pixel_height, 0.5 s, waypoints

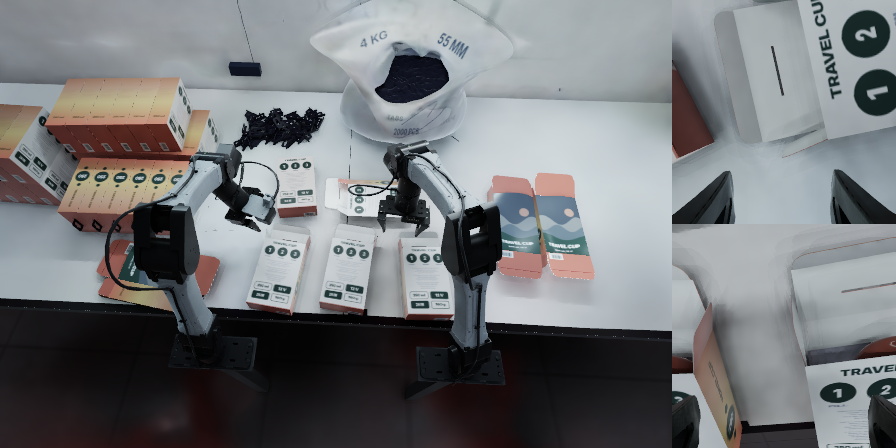R 167 880 484, -3 97 -24, 98 -1 -18, 84. L -212 890 519, 41 91 -6, -38 11 -92, 49. Camera 987, 0 87 50, 100 1 0

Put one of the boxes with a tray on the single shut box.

R420240116497550508501 L285220099500517500499
